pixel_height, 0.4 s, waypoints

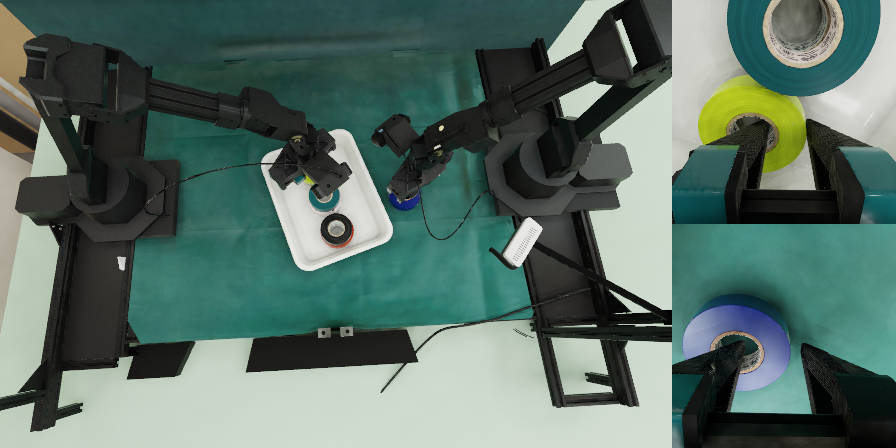R 172 786 318, -1 100 0, 75 1 66, 42. L -77 781 347, 0 100 0, -75 0 -66, 26. Camera 807, -1 96 28, 100 1 0

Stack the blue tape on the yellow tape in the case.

R413186020500500501501 L305175021500500502474
